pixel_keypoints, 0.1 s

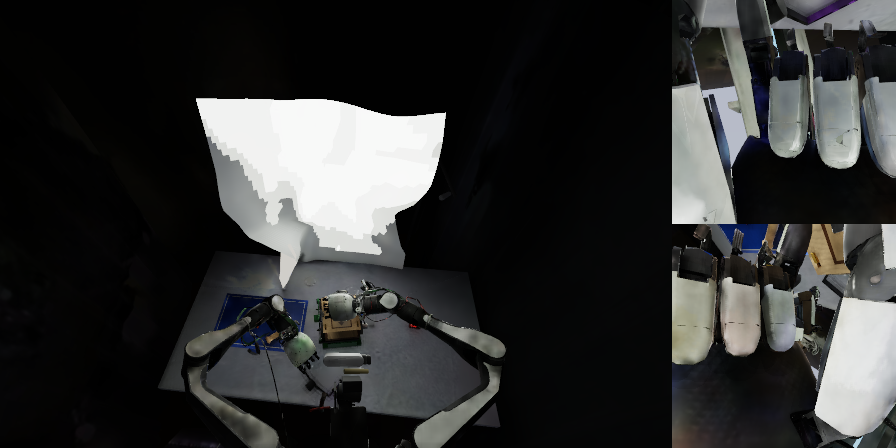R 27 307 1108, -2 64 77, 100 -3 4, 29, tips 43 100 69, 47 45 75, 26 76 6, 41 75 -7, 54 72 -21. L -143 484 1093, -43 80 42, 72 58 -37, 25, tips 45 -96 67, 45 -45 69, 25 -71 7, 30 -78 -18, 50 -69 -22. Camera 1209, 1 -64 -77

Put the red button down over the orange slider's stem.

R517594503506616504525619501t499506501i500494502 L474667500466707498456689502t500501500i500499500r500500500
